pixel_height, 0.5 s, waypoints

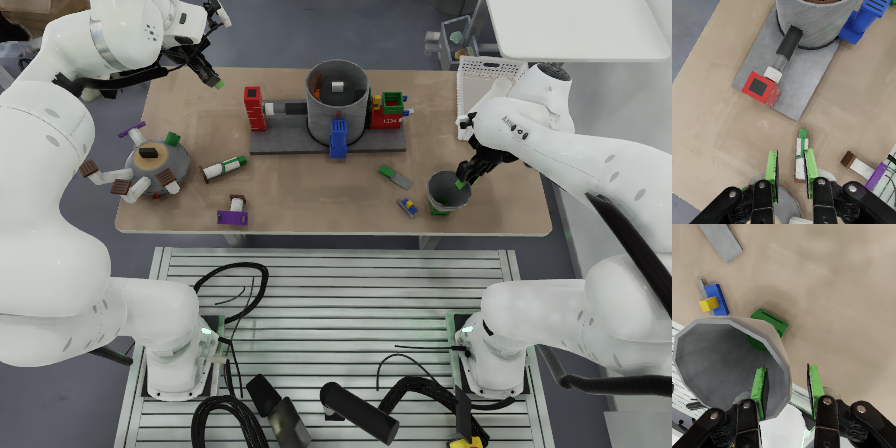R 354 901 547, -21 97 -12, 86 24 45, 34. L -264 707 696, 29 93 22, 55 3 -83, 22. Camera 1009, 2 91 43, 100 -2 0

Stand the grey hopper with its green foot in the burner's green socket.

R466182106500500500466 L215079302500500500499
